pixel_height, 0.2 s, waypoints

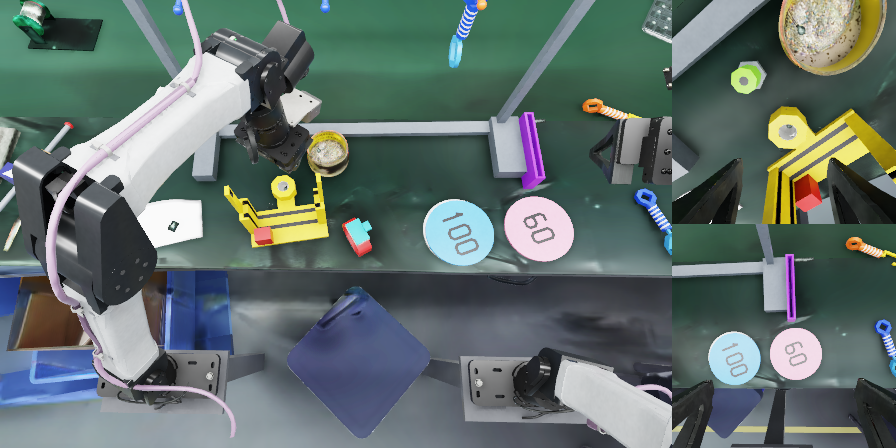R 358 420 219, -2 89 45, 100 3 -2, 90. L -106 600 314, 2 100 4, 84 1 -54, 54. Camera 715, -1 95 30, 100 2 0

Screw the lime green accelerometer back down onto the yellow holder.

R638154294 L280139112496517503501
